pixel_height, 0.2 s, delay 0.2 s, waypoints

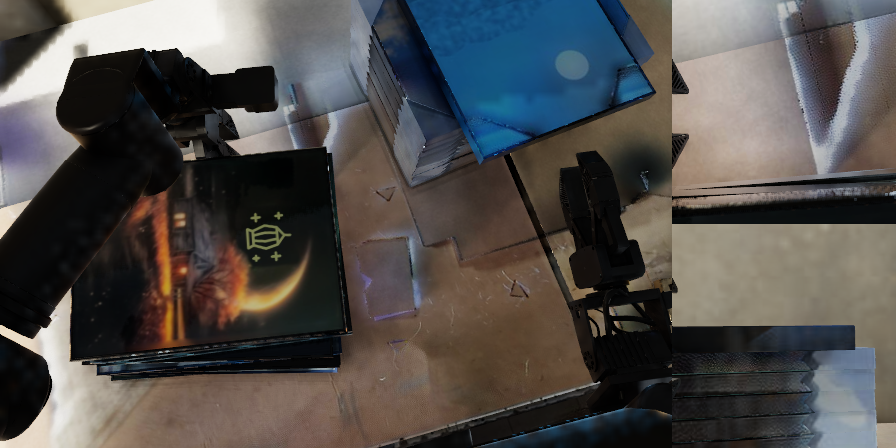R 323 693 272, -15 -1 99, 0 100 1, 50. L -165 795 347, 16 98 10, 5 9 -99, 24. Camera 923, 0 96 27, 100 0 0

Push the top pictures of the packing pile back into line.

R579166231500500500501 L228153125499499500499
